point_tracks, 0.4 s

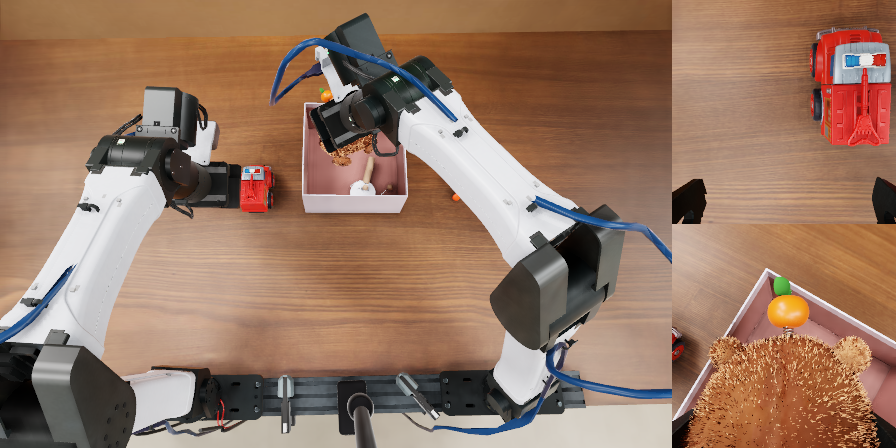R 11 -170 681, -25 -13 96, 86 -48 16, 75. L -210 -55 689, -1 4 100, 100 2 1, 79. Camera 780, 0 -30 -95
0: (366.1, 110.6, 0.565)
1: (317.5, 132.9, 0.673)
2: (367.4, 107.7, 0.688)
10: (183.8, 180.2, 0.569)
11: (239.6, 191.4, 0.689)
12: (179.8, 190.3, 0.689)

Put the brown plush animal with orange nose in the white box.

0: (363.8, 137.6, 0.637)
1: (331.7, 150.8, 0.749)
2: (357.0, 137.6, 0.758)
10: (183.9, 180.2, 0.569)
11: (240.1, 191.3, 0.690)
12: (179.4, 190.3, 0.689)
